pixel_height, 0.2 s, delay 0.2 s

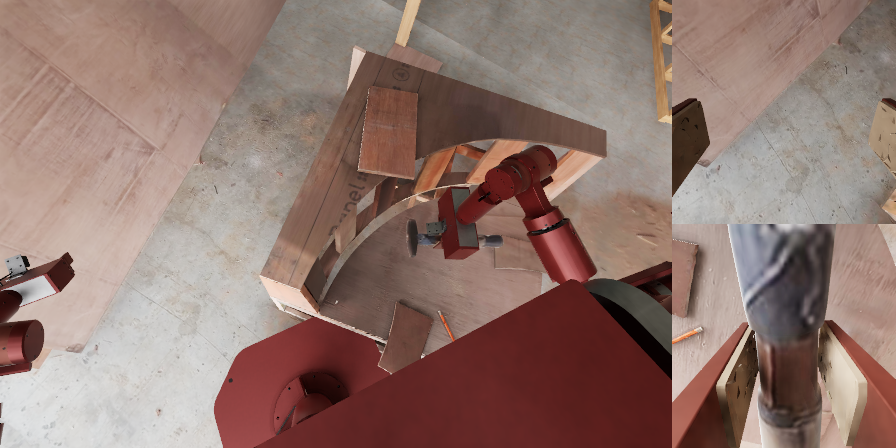R 321 718 269, 1 100 0, 1 0 100, 27. L -559 723 181, -28 74 61, 90 -1 43, 74. Base. Head -25 68. Camera 693, 8 92 39, 100 -9 0

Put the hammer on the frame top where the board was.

R420232023500472500473 B500500500 E501500
